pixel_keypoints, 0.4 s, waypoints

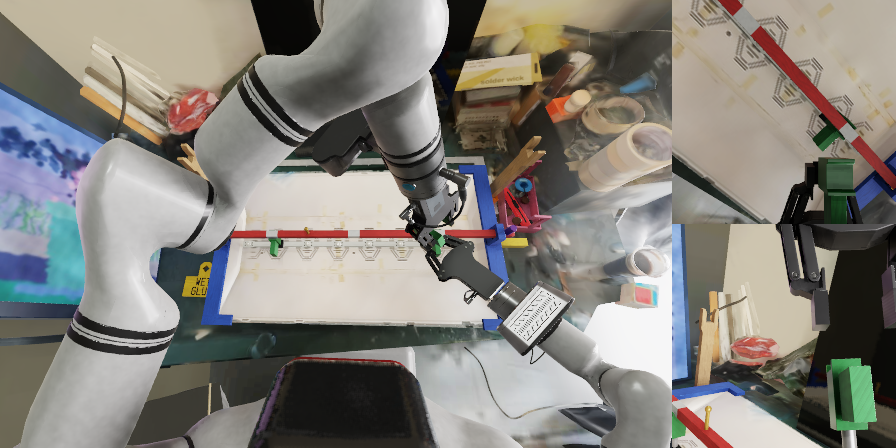R 185 37 541, -63 -57 52, 69 -72 4, 19. L 159 7 433, 42 43 80, 68 -73 3, 36. Camera 750, -6 -35 -94

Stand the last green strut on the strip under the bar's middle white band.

R650590498590533499598522498 L584463613606499589586533589
